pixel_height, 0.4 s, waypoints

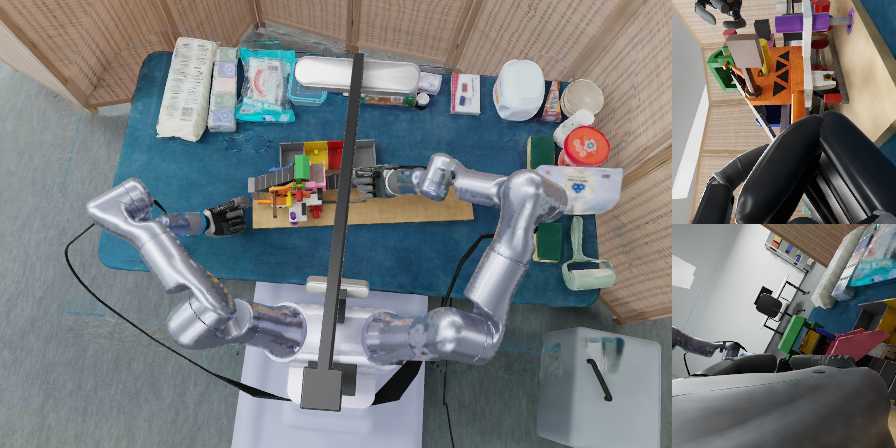R 23 1089 456, -96 5 29, 19 87 45, 12, tips -10 102 112, -23 122 132, -28 81 85, -45 82 78, -63 85 73. L -238 1230 437, 77 -9 63, 4 99 10, 13, tips -6 94 115, 14 113 144, 16 84 79, 34 89 74, 51 87 66. Camera 1304, 0 96 29, 100 0 0

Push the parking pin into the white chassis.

R342180183468519510499t500500500 L254201072497499498498t500500500i500500500m500500500l500500500
